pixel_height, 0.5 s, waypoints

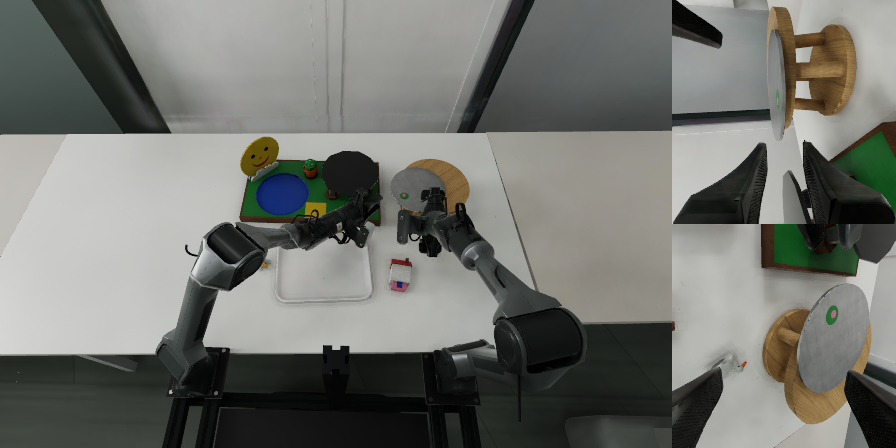R 230 758 472, 1 80 60, 2 -60 80, 100. L 110 785 543, 80 18 57, -14 98 -12, 29. Camera 907, 0 86 52, 100 0 0

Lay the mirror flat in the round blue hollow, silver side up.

R425219153501500500499 L386207118507513494501
